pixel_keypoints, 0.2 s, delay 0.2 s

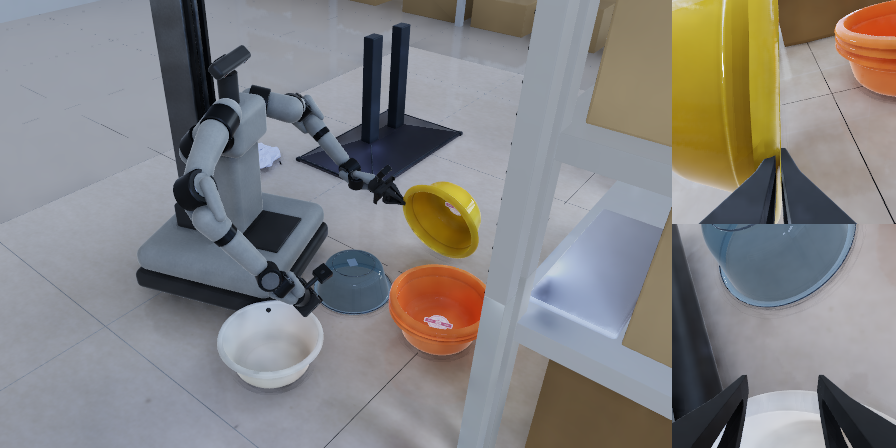R -73 216 1765, 27 21 94, 66 67 -33, 44. L 231 -76 2114, 75 52 -41, -66 59 -47, 3. Camera 1333, 0 -83 -56

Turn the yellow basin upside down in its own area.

R454607491458605493477627490 L544441501569469505571465501
